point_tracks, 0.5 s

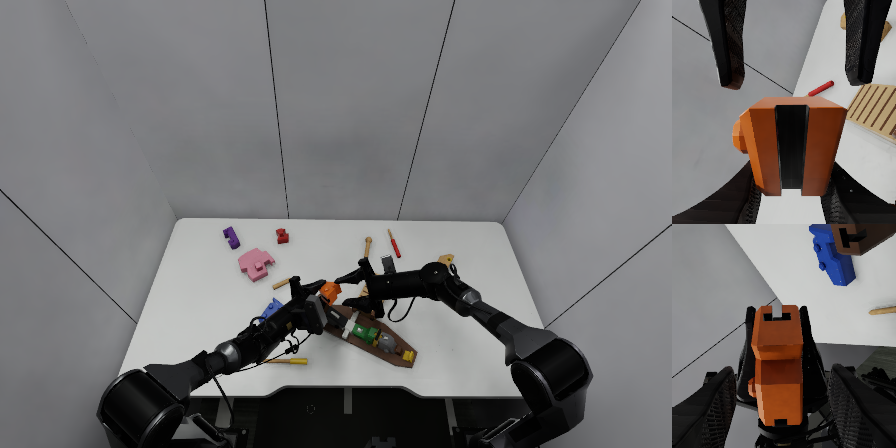R 20 160 820, -89 18 42, 30 93 23, 49. L -31 164 857, 61 -38 70, 29 92 25, 30. Camera 970, 2 -63 -77
0: (392.6, 286.0, 0.769)
1: (339.9, 278.4, 0.812)
2: (348.6, 304.2, 0.828)
10: (289.4, 317.4, 0.773)
11: (326.4, 298.8, 0.863)
12: (320.3, 281.1, 0.850)

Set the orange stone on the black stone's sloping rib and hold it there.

0: (384.6, 285.9, 0.775)
1: (332.8, 278.1, 0.819)
2: (341.4, 303.1, 0.835)
10: (289.4, 317.4, 0.773)
11: (324.6, 293.6, 0.859)
12: (322.2, 286.5, 0.854)
